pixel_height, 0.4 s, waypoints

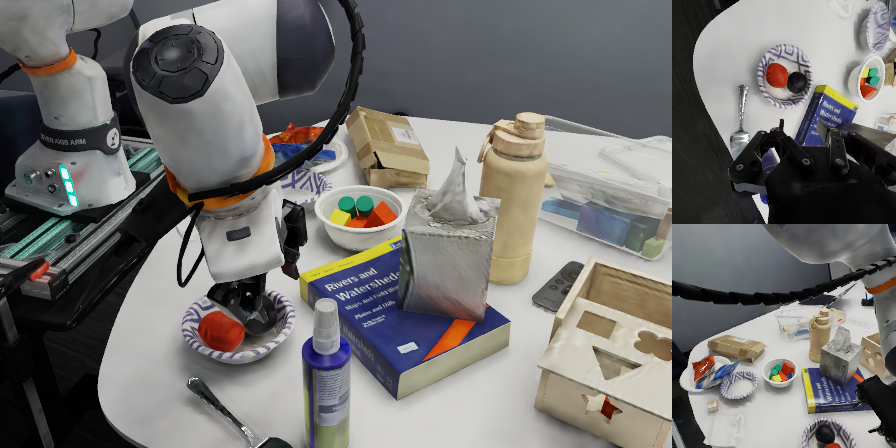R -72 445 578, 12 92 38, 53 -38 75, 61. Camera 577, 0 52 86, 100 0 0

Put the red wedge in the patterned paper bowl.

R334217149493498509499
